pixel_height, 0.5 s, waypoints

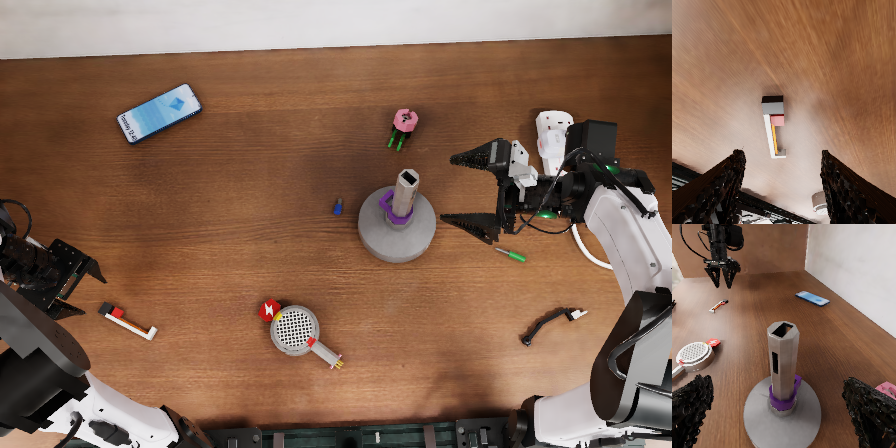R 162 704 320, -94 25 21, 22 0 98, 88. L -403 829 195, 25 96 -10, 49 -4 87, 56. Camera 906, -1 94 35, 100 1 0

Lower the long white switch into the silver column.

R454189203500500500499 L104308014497495502499
